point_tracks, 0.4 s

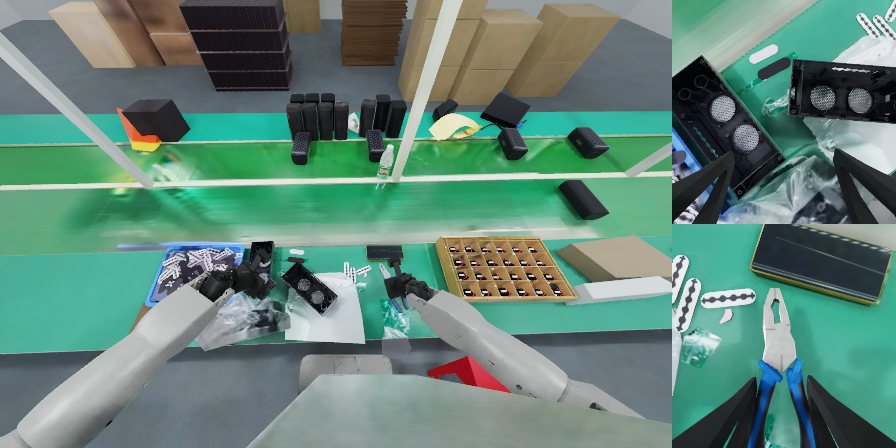R 219 231 851, -15 9 99, 96 -24 16, 44. L -252 189 754, 28 14 95, 81 50 -31, 89. Base. Head 0 58. Camera 904, 0 -54 -84
0: (405.0, 288.1, 0.733)
1: (383.7, 284.2, 0.846)
2: (398.3, 279.6, 0.856)
10: (240.8, 281.7, 0.640)
11: (275.9, 286.8, 0.737)
12: (254.1, 269.0, 0.771)
base: (0.000, 0.000, 0.000)
head: (0.000, 1.008)

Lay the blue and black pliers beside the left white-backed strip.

0: (404.6, 287.7, 0.732)
1: (388.3, 282.1, 0.848)
2: (392.8, 280.6, 0.852)
10: (240.8, 281.7, 0.640)
11: (275.9, 286.7, 0.737)
12: (254.0, 269.0, 0.771)
